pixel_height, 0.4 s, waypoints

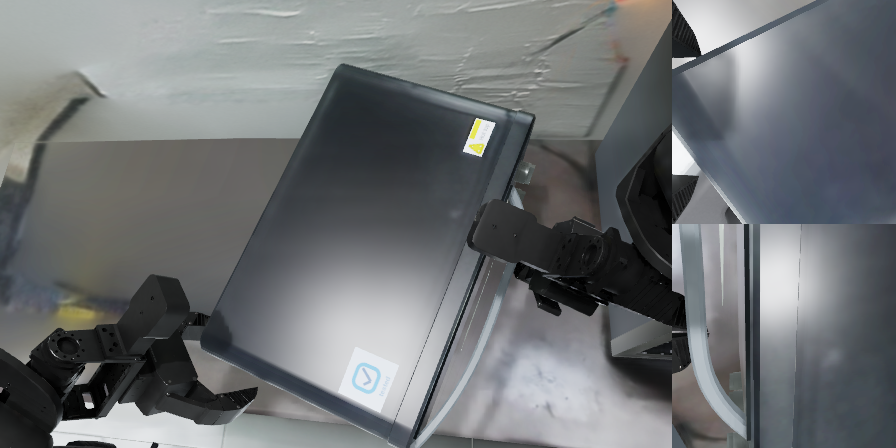R 116 676 188, -22 92 32, 42 -20 88, 0. L -240 676 75, 52 85 13, 53 -19 -83, 90. Camera 883, -17 92 35, 98 18 0

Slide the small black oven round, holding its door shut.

R510245228505496505500 L263374212499499493493
